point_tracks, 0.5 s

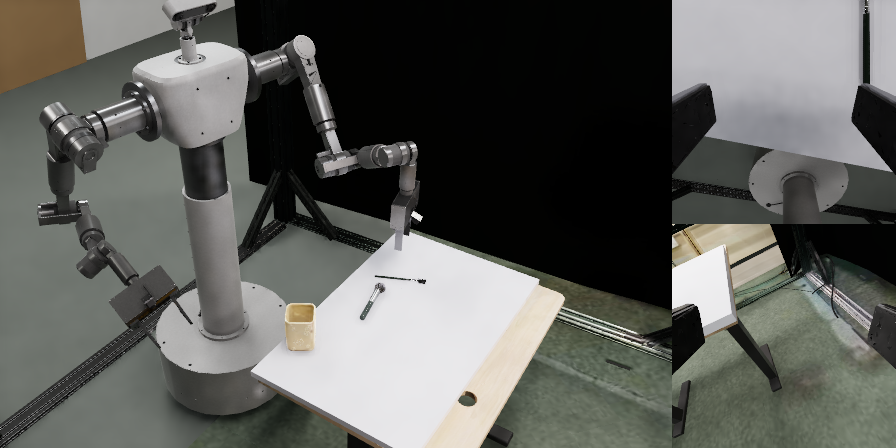R -434 286 1763, 66 69 -31, -75 58 -31, 94. L 210 48 2105, -1 82 57, -36 52 -77, 79. Base. Camera 1326, 0 -83 -56
0: (147.0, 299.2, 1.800)
1: (190.3, 318.3, 1.781)
2: (154.9, 345.4, 1.746)
10: (405.0, 207.3, 2.037)
11: (397.9, 247.6, 2.067)
12: (406.5, 230.7, 2.143)
base: (0.000, 0.000, 0.000)

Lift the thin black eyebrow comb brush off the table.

0: (146.9, 299.2, 1.800)
1: (190.3, 318.3, 1.781)
2: (154.8, 345.5, 1.746)
10: (406.7, 224.9, 1.971)
11: (403.0, 266.2, 2.002)
12: (405.2, 248.3, 2.077)
base: (0.000, 0.000, -0.002)
